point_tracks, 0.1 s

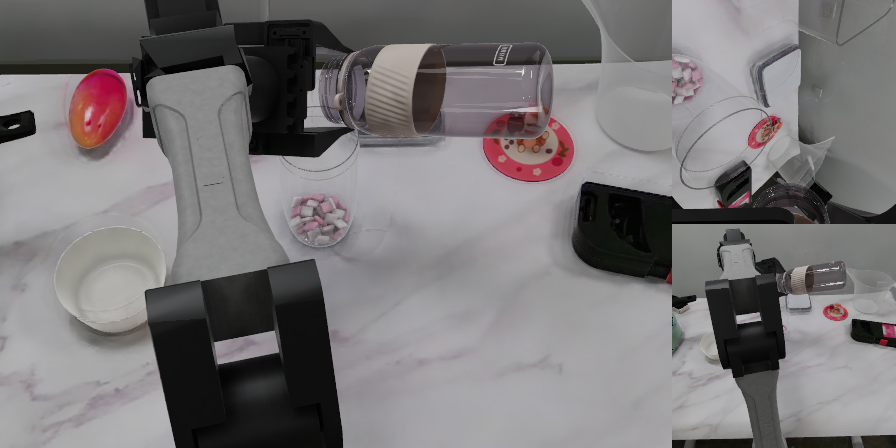R 8 -124 817, 47 -11 88, 2 -99 -14, 66. Camera 813, 0 -58 -81
0: (276.9, 89.4, 0.712)
1: (343.4, 137.8, 0.823)
2: (345.3, 45.9, 0.811)

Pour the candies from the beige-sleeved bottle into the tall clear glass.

0: (308.9, 95.5, 0.694)
1: (344.3, 118.1, 0.813)
2: (355.0, 70.8, 0.803)
